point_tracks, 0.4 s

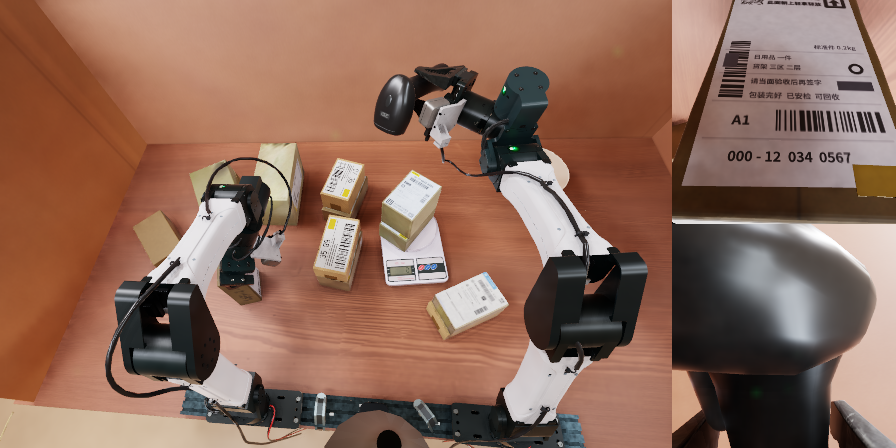R 148 -253 625, -80 -52 30, 13 -64 -76, 55. L -237 96 765, -39 53 75, 22 84 -49, 91. Camera 822, -9 -49 -86
0: (477.2, 113.8, 0.589)
1: (410.7, 104.8, 0.653)
2: (423.3, 66.3, 0.597)
10: (240.2, 240.2, 0.675)
11: (232.4, 290.1, 0.738)
12: (229.1, 245.2, 0.792)

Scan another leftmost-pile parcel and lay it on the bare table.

0: (477.2, 113.9, 0.589)
1: (413.8, 95.3, 0.639)
2: (419.8, 77.1, 0.612)
10: (244.8, 247.4, 0.702)
11: (237.0, 295.4, 0.764)
12: (233.8, 251.9, 0.819)
